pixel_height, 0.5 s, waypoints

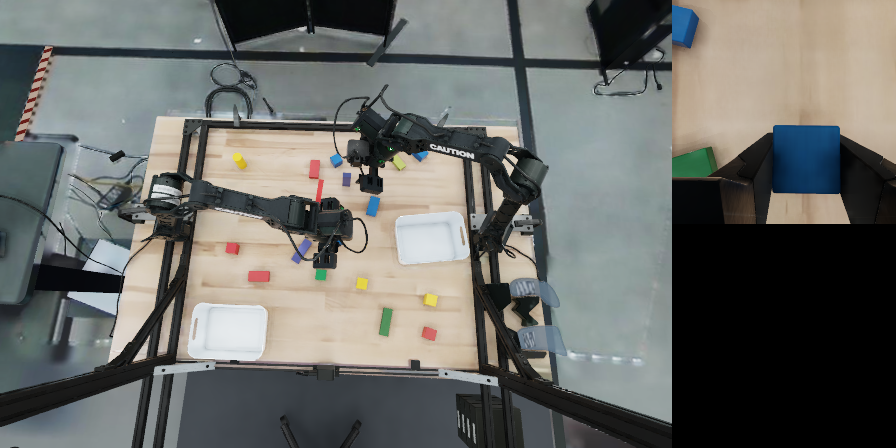R 63 853 387, -41 91 0, -4 -1 -100, 69. L -2 886 192, 41 91 -1, -5 1 -100, 30. Camera 965, -1 97 26, 100 1 0

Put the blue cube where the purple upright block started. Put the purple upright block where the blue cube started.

R348178051500500500501 L337239080500500500470
